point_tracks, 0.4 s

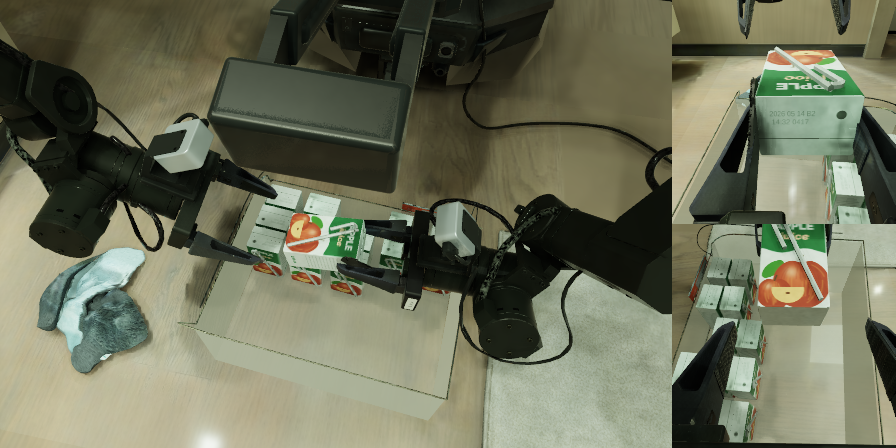R -88 0 574, 89 36 27, -19 84 -51, 81. L 19 27 588, -98 -18 5, 18 -85 49, 50. Camera 768, 0 -52 -86
0: (150.8, 182.7, 0.542)
1: (268.4, 187.5, 0.599)
2: (244.4, 263.4, 0.548)
10: (456.1, 267.2, 0.582)
11: (357.1, 221.7, 0.605)
12: (346.8, 275.1, 0.571)

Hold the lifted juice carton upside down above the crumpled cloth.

0: (190.0, 195.8, 0.557)
1: (301.1, 199.1, 0.614)
2: (281.0, 273.5, 0.564)
10: (456.1, 267.1, 0.582)
11: (356.1, 227.1, 0.602)
12: (348.0, 269.0, 0.574)
